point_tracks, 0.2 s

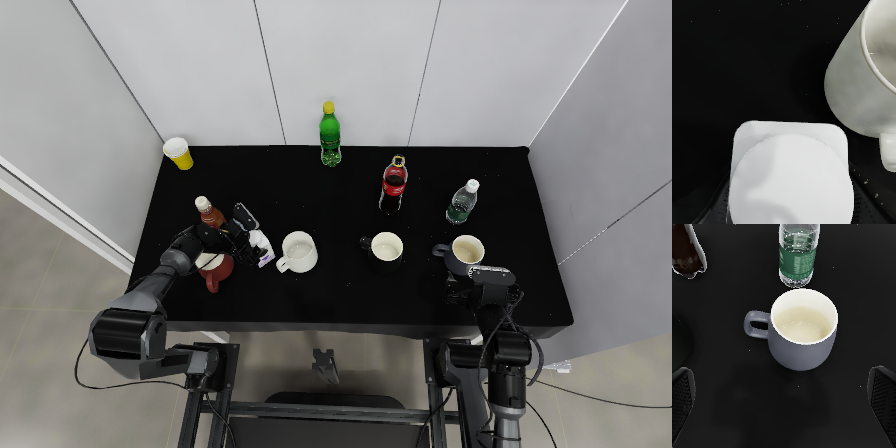R 305 122 815, 9 -39 91, 100 6 -7, 98. L -213 55 991, 41 10 91, 66 65 -37, 52. Camera 977, -2 -47 -88
0: (490.2, 312.9, 0.705)
1: (447.1, 277.7, 0.819)
2: (501.5, 281.3, 0.811)
10: (226.4, 241.9, 0.882)
11: (264.6, 253.7, 0.978)
12: (248.9, 235.7, 1.005)

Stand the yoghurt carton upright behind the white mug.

0: (490.3, 312.8, 0.705)
1: (446.9, 277.5, 0.819)
2: (501.8, 281.2, 0.810)
10: (226.6, 240.9, 0.880)
11: (260.3, 246.5, 0.984)
12: (253.3, 238.5, 0.995)
